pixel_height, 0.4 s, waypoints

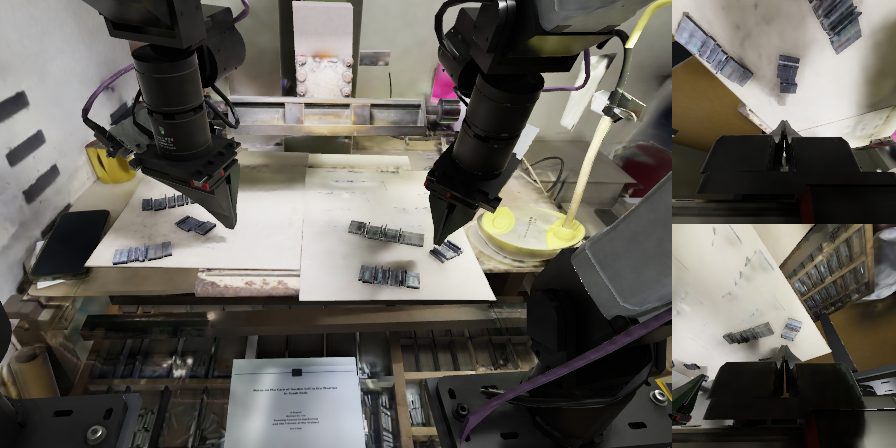R 144 305 389, 1 97 24, 81 13 -58, 0. L -124 306 405, 0 100 8, 37 -7 93, 0. Camera 347, 3 61 79, 100 -4 0

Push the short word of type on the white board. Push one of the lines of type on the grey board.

R450226048502496500500 L218214046499500501500
